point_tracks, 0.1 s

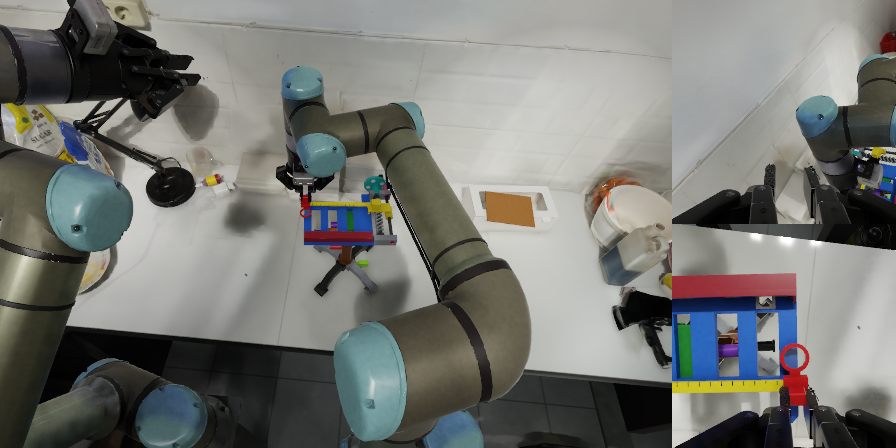R -72 -70 944, -5 56 83, -100 -1 -6, 14. L -219 -221 576, 56 -27 79, 51 86 -6, 25. Camera 1053, 2 -56 -83
0: (305.1, 159.4, 0.845)
1: (312.7, 194.5, 0.945)
2: (298.5, 194.3, 0.943)
10: (101.4, 68.9, 0.482)
11: (193.3, 84.9, 0.574)
12: (178.1, 58.8, 0.577)

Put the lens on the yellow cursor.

0: (306.8, 159.8, 0.846)
1: (311.3, 194.8, 0.945)
2: (302.9, 194.7, 0.944)
10: (101.4, 69.1, 0.481)
11: (193.2, 85.0, 0.574)
12: (178.0, 58.8, 0.577)
